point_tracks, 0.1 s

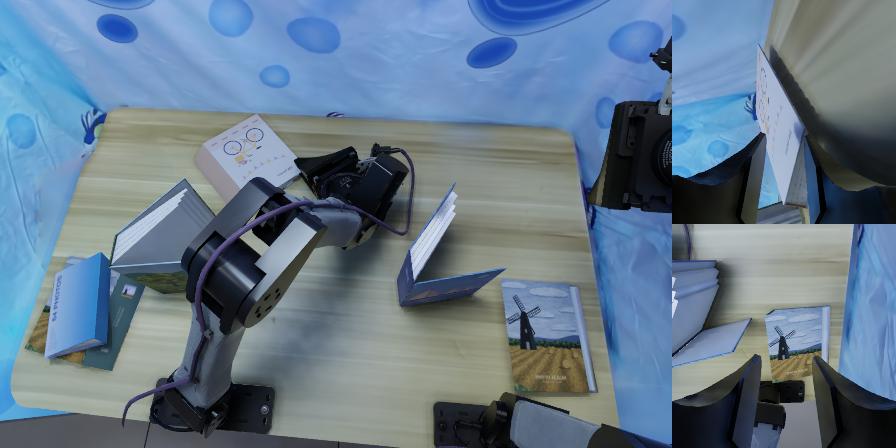R 314 -33 447, 9 -11 99, 99 7 -8, 42. L -61 -110 788, -47 -63 62, 23 59 78, 31. Camera 723, -4 -37 -93
0: (706.5, 199.0, 0.328)
1: (589.0, 192.2, 0.449)
2: (647.3, 196.0, 0.444)
10: (333.7, 204.2, 0.714)
11: (308.8, 176.6, 0.808)
12: (301.1, 158.3, 0.768)

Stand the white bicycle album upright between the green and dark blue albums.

0: (706.6, 199.0, 0.328)
1: (588.6, 192.2, 0.449)
2: (647.8, 196.0, 0.444)
10: (331.3, 200.0, 0.727)
11: (307.1, 173.4, 0.821)
12: (299.3, 155.1, 0.781)
